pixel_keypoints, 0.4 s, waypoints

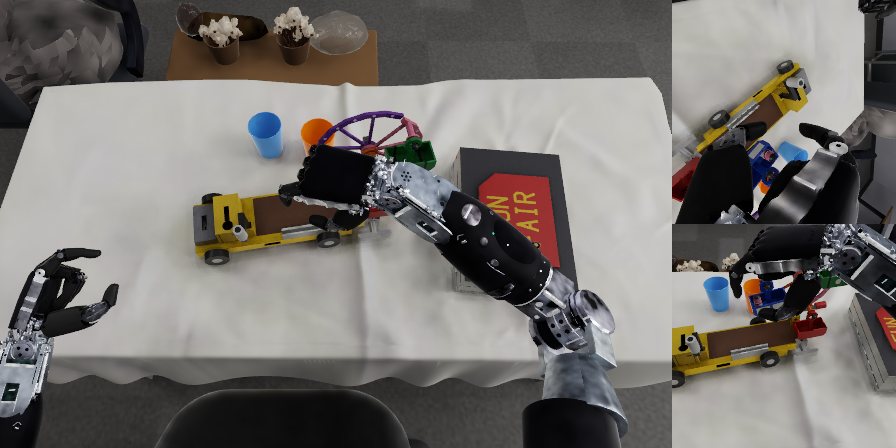R -48 -18 616, -59 21 78, -75 -50 -43, 33, tips 28 12 145, 17 68 142, 2 26 75, -14 30 76, -32 34 79. L -325 67 630, 88 -46 9, -46 -89 -3, 43, tips -16 16 142, -6 82 138, 6 33 70, 22 35 69, 39 39 69. Camera 772, 0 -42 -91

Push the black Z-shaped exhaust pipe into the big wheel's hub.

R423432536433478550398470572m500500500 L185637501252542499276608500t500500500i500500500
